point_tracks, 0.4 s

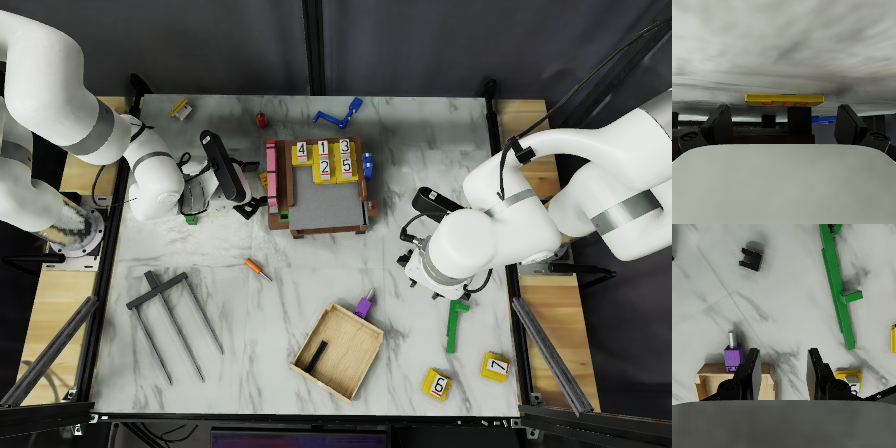R 168 113 825, 0 33 94, 87 47 -17, 37. L -168 -99 1064, 78 -19 60, -43 -85 30, 88. Camera 991, 0 -33 -94
0: (440.9, 269.8, 0.712)
1: (412.9, 277.7, 0.829)
2: (440.6, 292.9, 0.820)
10: (218.5, 189.5, 0.992)
11: (257.0, 164.2, 1.080)
12: (274.4, 201.2, 1.048)

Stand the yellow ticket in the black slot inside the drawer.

0: (440.9, 269.7, 0.711)
1: (412.7, 277.5, 0.829)
2: (440.8, 293.0, 0.820)
10: (221.6, 189.3, 0.997)
11: (263.8, 172.3, 1.077)
12: (273.1, 192.0, 1.059)
